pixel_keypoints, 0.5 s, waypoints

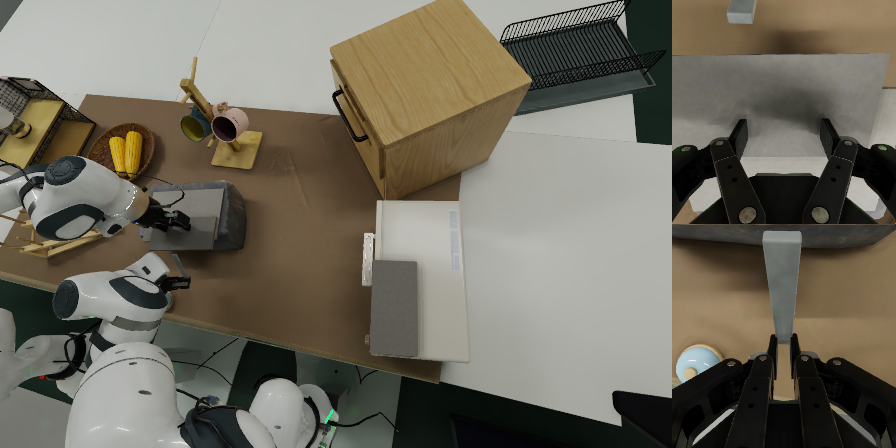R -434 163 899, 15 8 99, 99 -3 -15, 14. L -461 11 911, 15 33 93, -99 3 15, 70. Camera 921, -15 -34 -93

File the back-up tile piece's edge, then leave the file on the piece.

R299591546326574539333574542 L314484504330507503355506505
